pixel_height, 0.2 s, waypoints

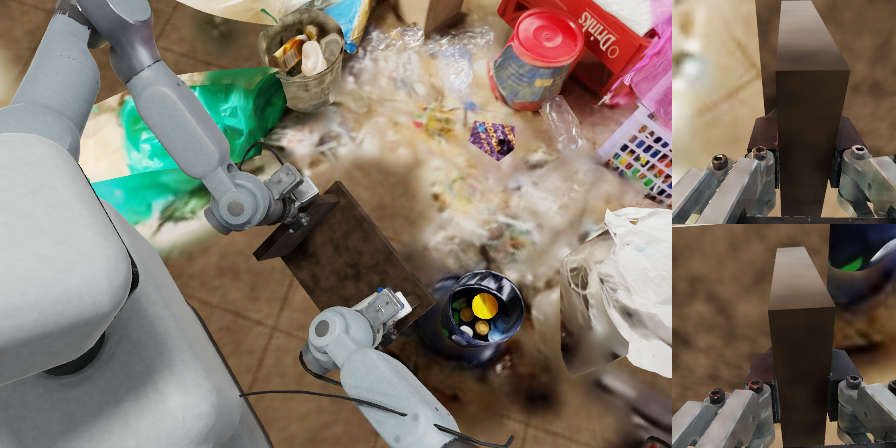R 103 1179 204, 32 91 25, 60 1 -80, 22. L -64 1180 427, 32 91 25, 60 1 -80, 22. Camera 1371, 0 95 33, 100 0 0

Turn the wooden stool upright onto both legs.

R385324203512502482478 L304216203512502482478
